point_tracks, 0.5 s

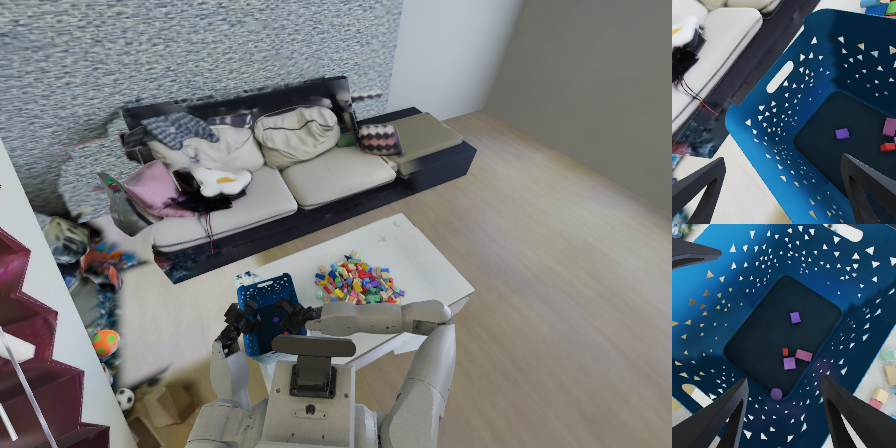R -198 397 1172, -52 28 81, 55 -61 57, 58. L -369 363 1172, 6 -20 98, 82 57 6, 89. Camera 1429, 2 -66 -75
0: (300.7, 318.8, 1.075)
1: (282.6, 326.5, 1.150)
2: (294.6, 311.5, 1.194)
10: (236.0, 326.9, 1.055)
11: (258.8, 317.9, 1.176)
12: (236.9, 303.6, 1.169)

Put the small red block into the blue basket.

0: (301.1, 318.0, 1.075)
1: (282.5, 326.2, 1.148)
2: (295.3, 310.2, 1.195)
10: (236.1, 326.9, 1.055)
11: (258.8, 317.9, 1.176)
12: (236.9, 303.6, 1.169)
